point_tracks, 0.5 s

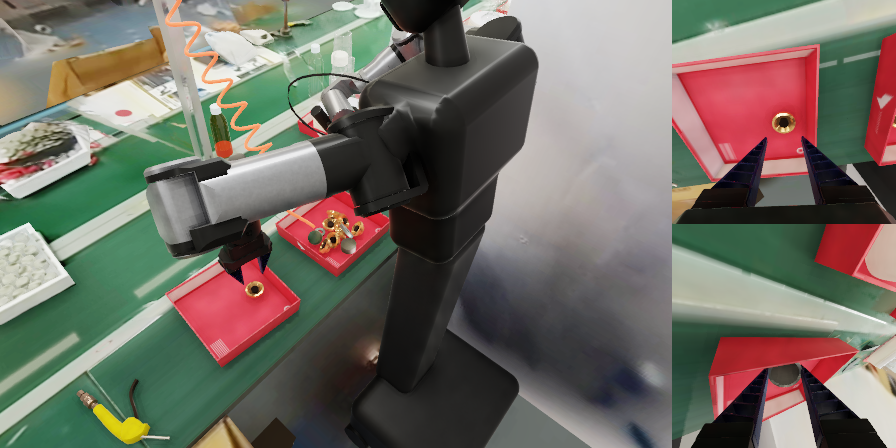R 143 -207 1430, 43 43 79, 31 -90 31, 45. L -205 124 1062, -2 68 73, 79 -44 43, 52. Camera 942, 2 -68 -73
0: (365.7, 139.3, 1.335)
1: (376.8, 169.2, 1.420)
2: (382.5, 152.1, 1.440)
10: (245.1, 243.2, 0.974)
11: (264.6, 268.0, 1.077)
12: (238.5, 282.6, 1.046)

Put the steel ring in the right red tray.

0: (366.3, 140.6, 1.340)
1: (376.7, 172.3, 1.423)
2: (383.8, 151.4, 1.447)
10: (245.1, 243.1, 0.974)
11: (264.6, 267.9, 1.077)
12: (238.5, 282.6, 1.046)
